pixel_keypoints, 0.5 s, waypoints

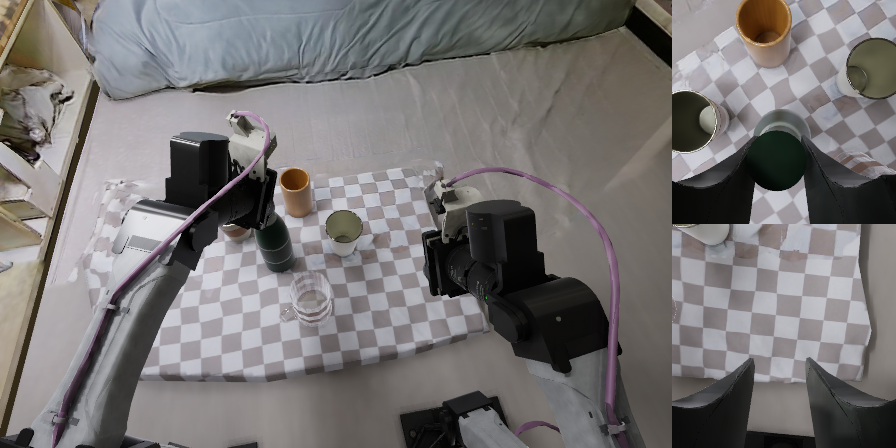R 172 72 578, -18 -21 96, 96 -23 13, 38. L -133 -37 621, 31 -30 91, 92 35 -20, 32. Camera 755, 0 -49 -87

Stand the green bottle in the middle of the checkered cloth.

R641607500584570500617556501 L396495514441470512433464503
